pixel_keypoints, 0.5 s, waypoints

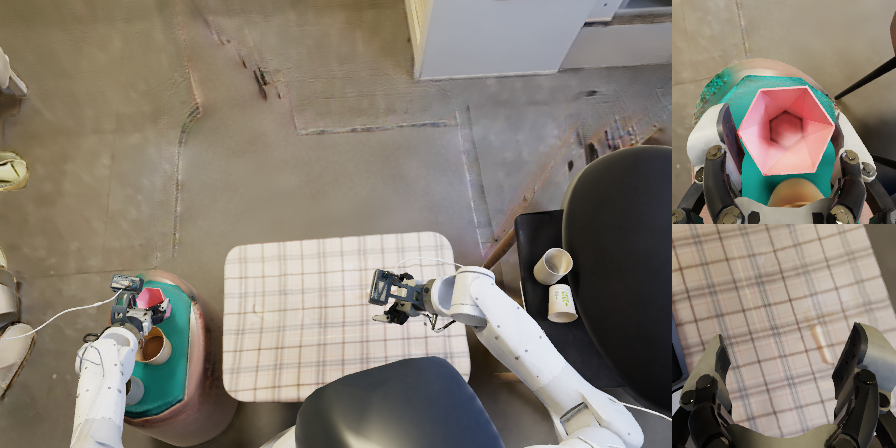R 97 169 1231, -69 12 71, 23 -90 37, 89. L -461 188 1371, 10 -43 90, 99 10 -6, 79. Camera 1375, -1 -41 -91

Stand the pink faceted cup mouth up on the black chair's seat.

R585610500538645501547580499 L291649470331608472294602472
